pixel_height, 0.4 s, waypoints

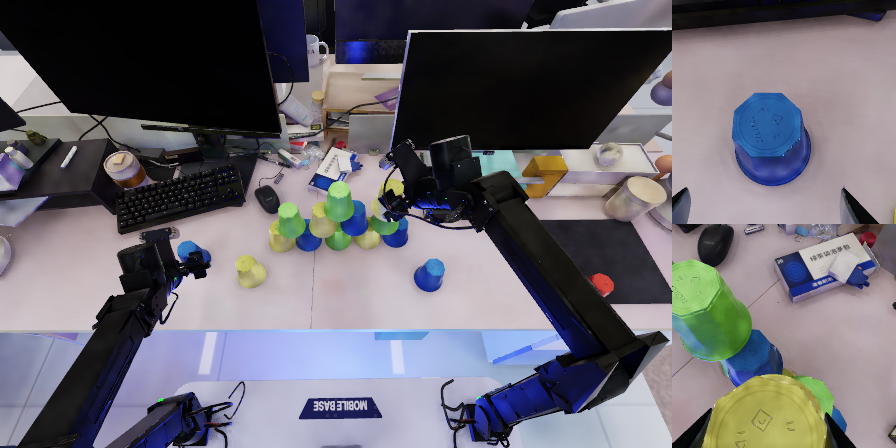R 117 547 415, -47 71 53, 75 1 66, 53. L -371 697 326, -15 71 69, 98 -1 21, 71. Camera 805, 0 85 53, 100 0 0

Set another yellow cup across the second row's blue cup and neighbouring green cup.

R380187247500500500486 L185257084500499500517
